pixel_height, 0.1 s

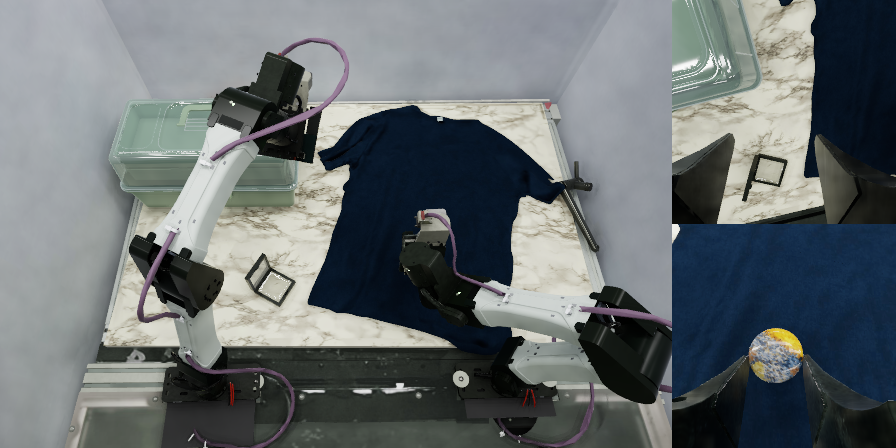R 165 872 427, -4 42 91, 100 2 4, 42. L -91 683 540, 18 81 56, 97 -4 -25, 60. Camera 961, -1 87 49, 100 1 0

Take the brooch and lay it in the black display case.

R403240120514507498494 L308164267494486503499
